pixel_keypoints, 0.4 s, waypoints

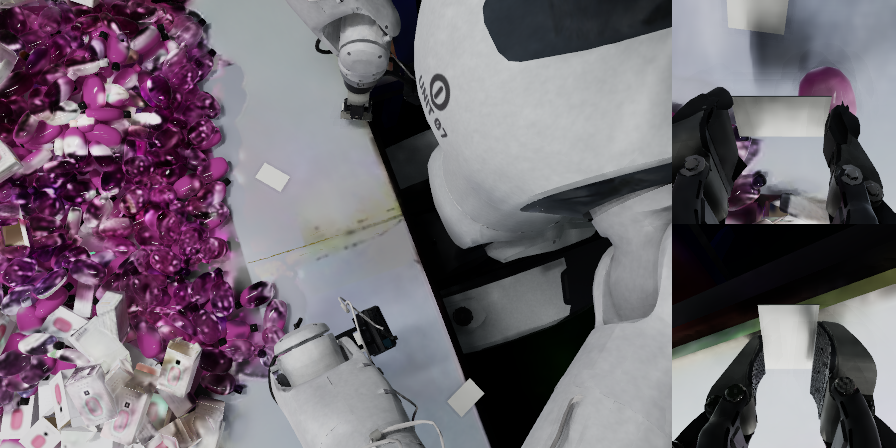R 41 -220 1024, 0 25 97, -8 97 -24, 30. L -26 237 874, 0 24 97, 44 87 -22, 52. Camera 952, 0 -24 -97

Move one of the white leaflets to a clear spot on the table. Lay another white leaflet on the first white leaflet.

R524282500522314499520345501 L478603533481646529482587529
